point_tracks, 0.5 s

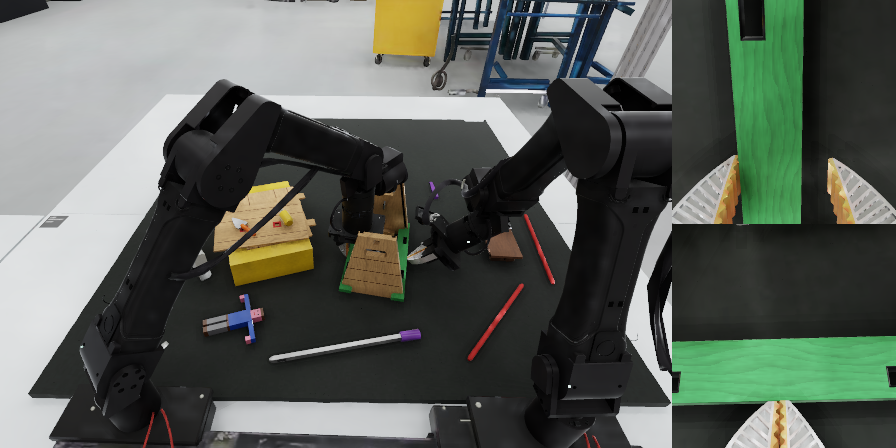R 162 71 756, -69 45 57, 22 -62 75, 0. L 42 59 760, 2 67 74, 98 13 -15, 35. Camera 563, 0 -76 -65
0: (465.3, 233.1, 0.687)
1: (413.5, 261.5, 0.748)
2: (414.1, 254.8, 0.763)
10: (357.6, 212.0, 0.671)
11: (369.3, 254.0, 0.755)
12: (343.2, 250.1, 0.764)

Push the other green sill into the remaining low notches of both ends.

0: (467.9, 233.8, 0.686)
1: (415.8, 261.9, 0.748)
2: (416.4, 255.2, 0.763)
10: (355.5, 212.3, 0.672)
11: (366.0, 254.3, 0.757)
12: (340.1, 250.0, 0.764)
